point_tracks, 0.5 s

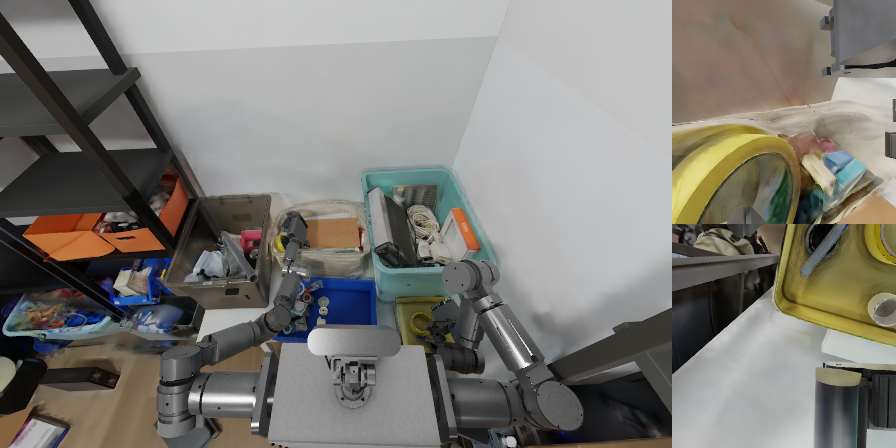R 434 410 1045, 39 82 42, -42 56 -72, 121, tips -60 -30 152, -101 -168 146, -77 -188 143, -6 -90 63. L -244 42 1342, -75 31 58, -8 -92 39, 119, tips -64 51 146, -89 183 129, -69 211 123, -11 105 33. Camera 1214, -3 -66 -75
0: (442.6, 309.8, 0.995)
1: (451.8, 316.7, 1.096)
2: (447.4, 347.8, 0.995)
3: (-0.060, -0.030, 0.152)
4: (-0.101, -0.168, 0.146)
5: (-0.077, -0.188, 0.143)
6: (-0.006, -0.090, 0.063)
10: (302.8, 225.1, 1.272)
11: (286.1, 219.6, 1.369)
12: (286.3, 246.1, 1.315)
13: (-0.064, 0.051, 0.146)
14: (-0.089, 0.183, 0.129)
15: (-0.069, 0.211, 0.123)
16: (-0.011, 0.105, 0.033)

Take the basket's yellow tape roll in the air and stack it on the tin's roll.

0: (442.6, 309.8, 0.995)
1: (451.8, 316.4, 1.097)
2: (447.3, 348.2, 0.994)
3: (-0.060, -0.031, 0.151)
4: (-0.101, -0.167, 0.146)
6: (-0.006, -0.090, 0.064)
10: (301.5, 224.9, 1.271)
11: (284.3, 218.8, 1.367)
12: (285.4, 246.4, 1.316)
14: (-0.089, 0.182, 0.129)
16: (-0.011, 0.105, 0.032)
